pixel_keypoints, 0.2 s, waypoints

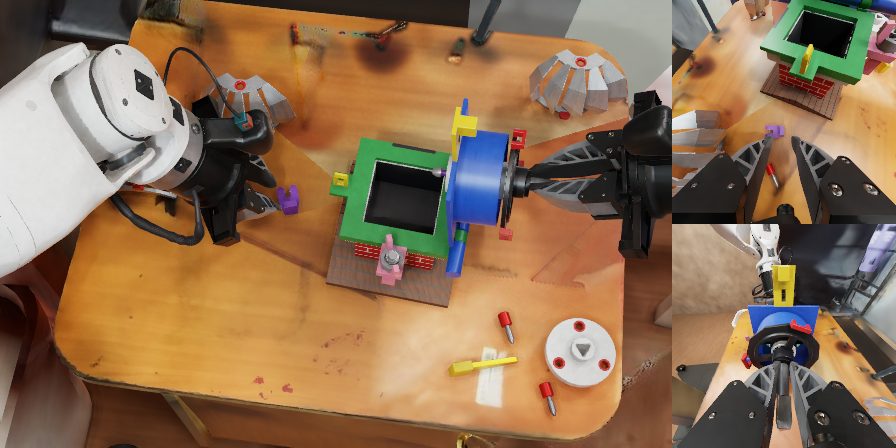R 184 -34 832, -83 5 56, 20 -90 38, 12. L -71 -30 956, 50 25 83, 18 91 -38, 24. Camera 924, 0 -39 -92

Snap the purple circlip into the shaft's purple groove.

R845425500705457503707427497 L359403504435484505428431503
